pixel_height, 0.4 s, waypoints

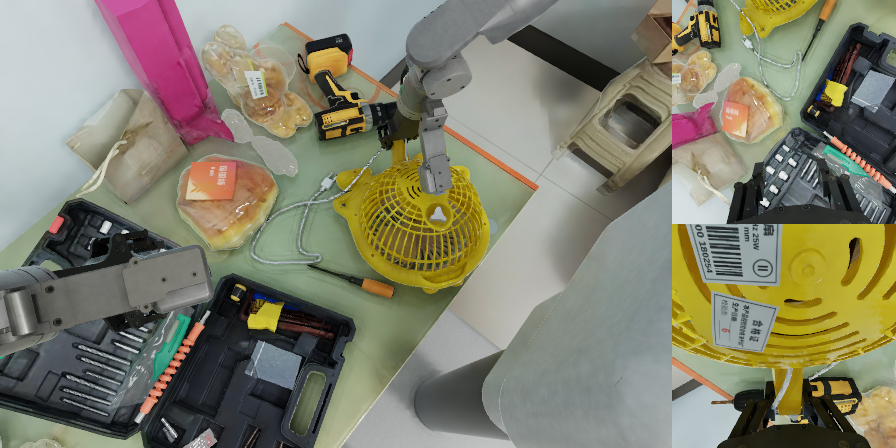R 108 655 456, -8 98 20, -95 -2 -31, 22. L -189 437 139, 24 86 45, 22 40 -89, 49. Camera 758, 0 91 41, 100 0 0

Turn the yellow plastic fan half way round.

R378151103501449500478 L158273321500500500501
